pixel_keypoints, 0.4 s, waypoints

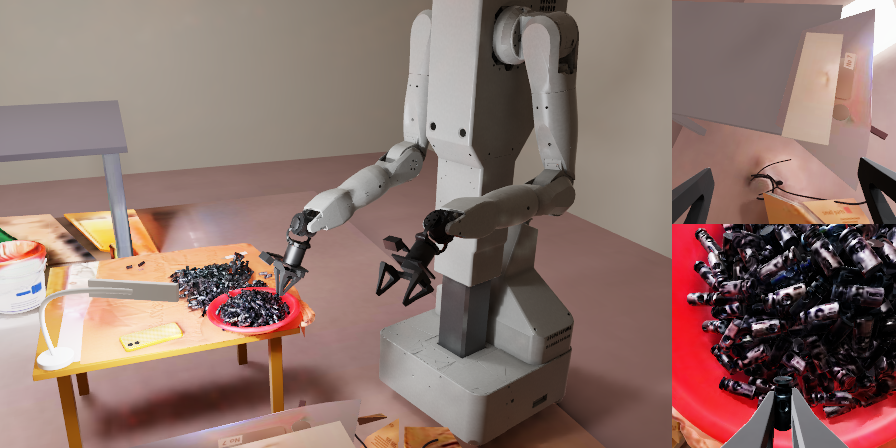R -163 199 1823, -35 93 8, -57 -28 77, 10. L 133 167 1431, -57 77 -28, -59 -15 80, 89. Base. Camera 885, 0 -94 -34

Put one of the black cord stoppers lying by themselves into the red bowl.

R461553493450612495446608491 B500500500
